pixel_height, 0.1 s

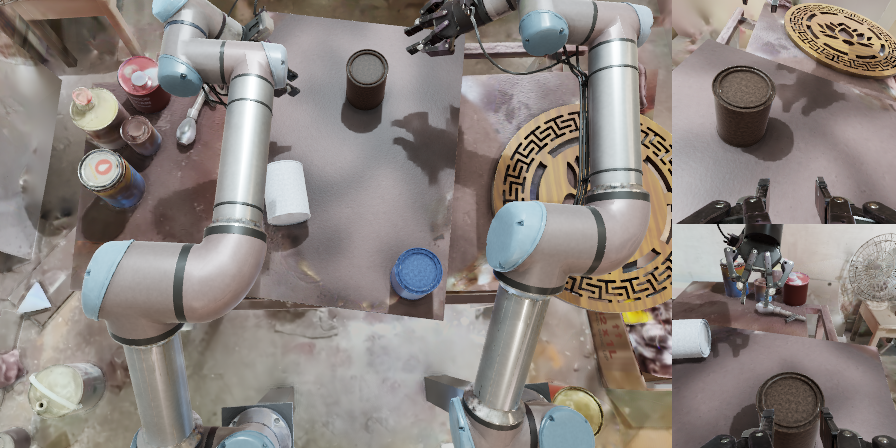R 203 905 642, -74 67 -5, -7 0 100, 40. L -59 950 555, 66 75 -8, 11 -20 -97, 40. Camera 1171, 4 97 24, 100 -4 0

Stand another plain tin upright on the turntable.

R412040266500500500500 L256134192474500510501
